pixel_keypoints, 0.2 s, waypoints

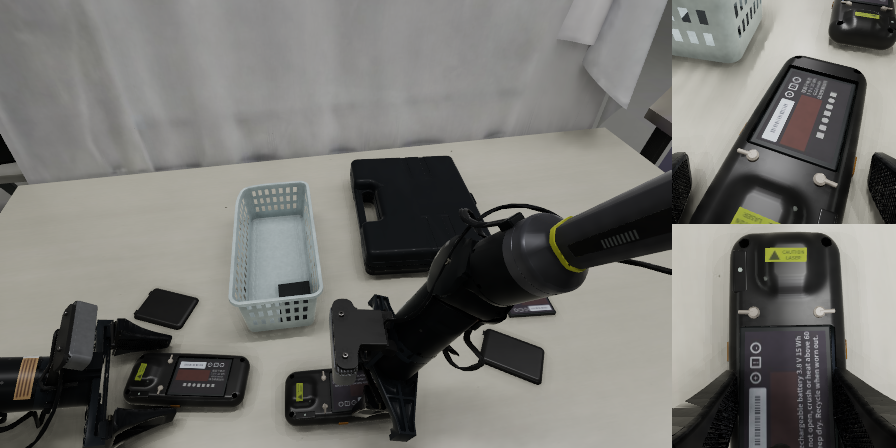R 30 200 487, -42 68 61, -7 -69 72, 50. L -226 197 512, 83 15 54, 33 65 -69, 98. Camera 516, 0 -73 -69

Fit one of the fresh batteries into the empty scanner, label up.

R575668500527780506521705495 L216735502329798500327668505
